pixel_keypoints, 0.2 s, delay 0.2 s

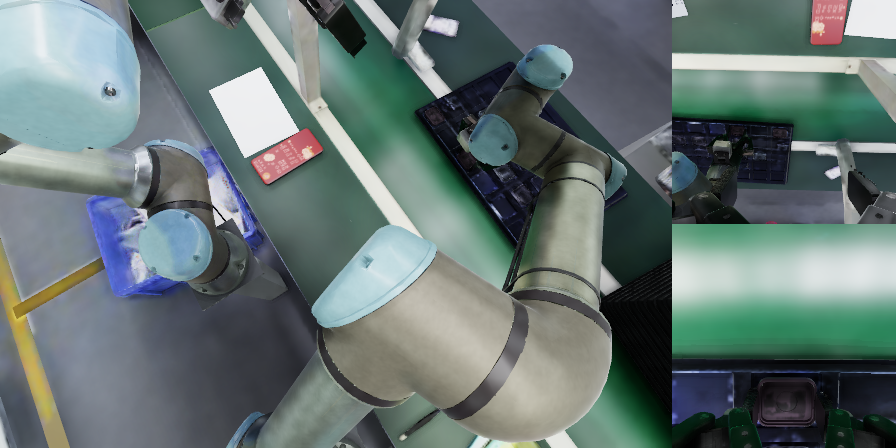R 335 -166 810, 0 26 96, -49 -84 23, 47. L 4 -261 424, 42 -1 91, -54 -80 25, 88. Camera 765, 0 -27 -96

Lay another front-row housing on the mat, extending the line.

R656359485637406492630392481 L453121500481164501527247499
